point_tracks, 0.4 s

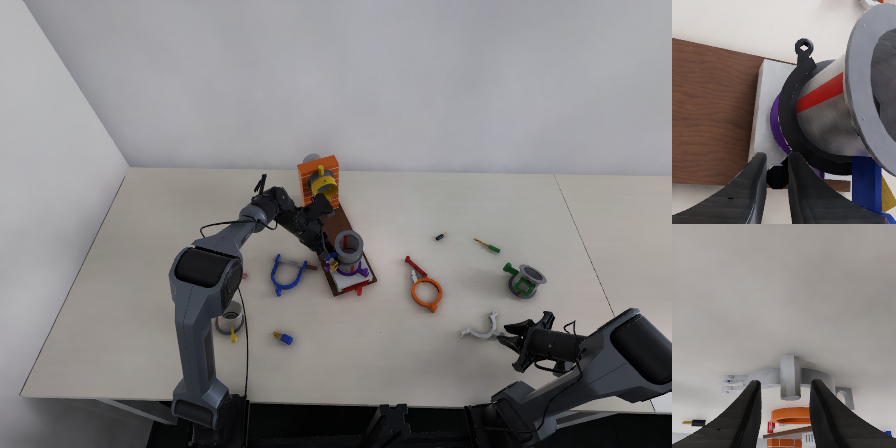R 410 266 904, -48 9 87, -67 61 -43, 28. L -23 56 975, 53 47 71, 42 58 -70, 12. Camera 929, 0 -57 -82
0: (556.8, 344.9, 0.800)
1: (511.7, 328.0, 0.915)
2: (502.3, 342.6, 0.894)
10: (299.5, 223.9, 0.890)
11: (329.7, 249.7, 0.964)
12: (324.8, 242.1, 0.986)

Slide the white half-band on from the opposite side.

0: (549.4, 345.0, 0.811)
1: (505.8, 328.6, 0.926)
2: (496.7, 342.7, 0.906)
10: (299.5, 223.9, 0.890)
11: (328.8, 248.3, 0.968)
12: (325.6, 243.5, 0.982)
